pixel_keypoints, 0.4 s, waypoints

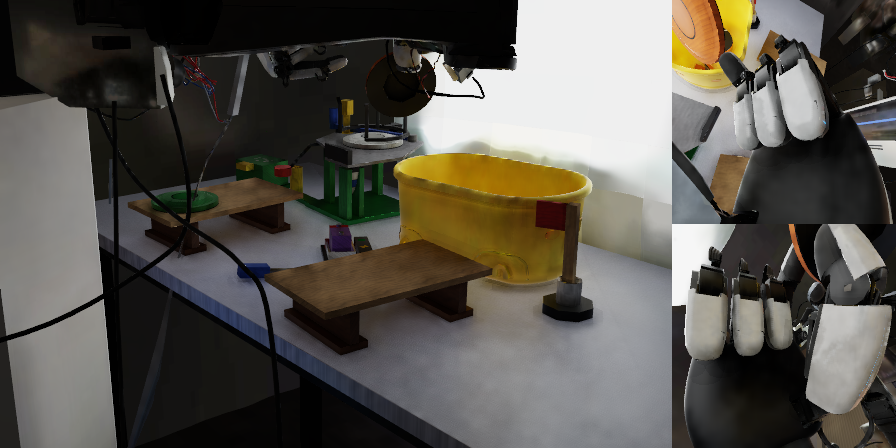R 110 -250 1228, -29 54 79, 2 83 -56, 10, tips 34 92 72, 35 56 76, 22 77 10, 38 76 -3, 52 74 -17. L 7 -274 1263, 88 36 30, -6 72 -70, 42, tips 32 -102 75, 33 -34 78, 21 -71 12, 36 -70 -1, 51 -70 -13. Camera 438, 0 -95 -30

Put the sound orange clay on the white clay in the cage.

R604172520569241518569256524t500500500i500500500r500500500 L435190500503258499505221502t500500500i500500500
